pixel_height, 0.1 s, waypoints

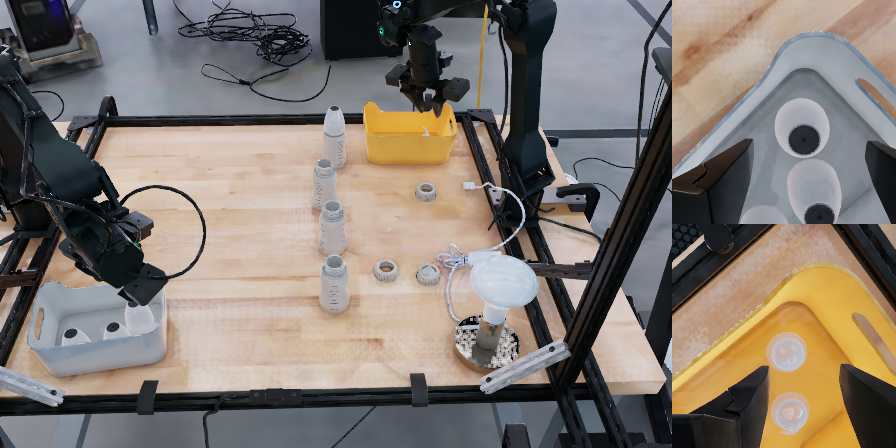R 210 726 1160, 22 97 8, 79 -13 -60, 35. L -318 726 637, 10 98 18, 83 2 -56, 53. Camera 813, 0 68 74, 100 -1 0

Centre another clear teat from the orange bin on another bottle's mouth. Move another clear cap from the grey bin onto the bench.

R429111087500499500499 L130289087500500501499
